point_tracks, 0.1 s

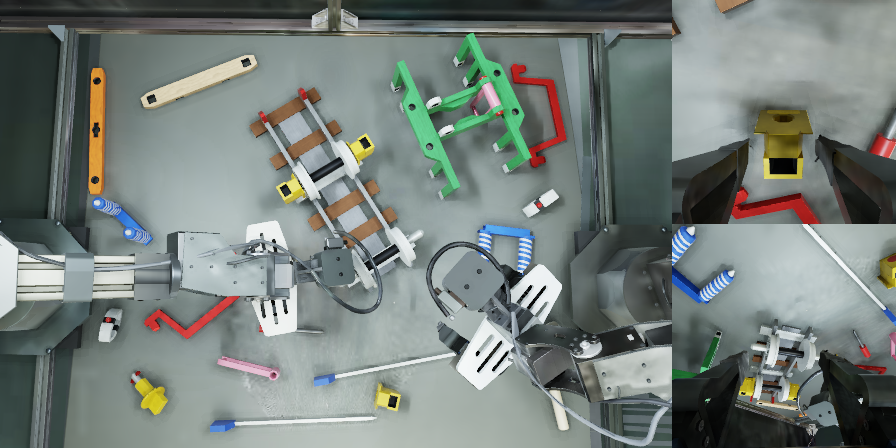R 163 104 686, -33 -14 93, -66 74 -12, 67. L -97 86 816, -2 13 99, 18 98 -12, 43. Camera 845, 1 -13 -99
0: (524.4, 336.8, 0.574)
1: (484.1, 279.6, 0.691)
2: (441.3, 331.1, 0.680)
10: (263.3, 278.3, 0.697)
11: (276.3, 300.9, 0.812)
12: (269.2, 259.9, 0.820)

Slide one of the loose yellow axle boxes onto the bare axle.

0: (524.5, 336.7, 0.574)
1: (484.2, 279.5, 0.691)
2: (441.4, 331.0, 0.681)
10: (263.4, 278.2, 0.697)
11: (276.0, 299.4, 0.813)
12: (269.4, 261.2, 0.820)
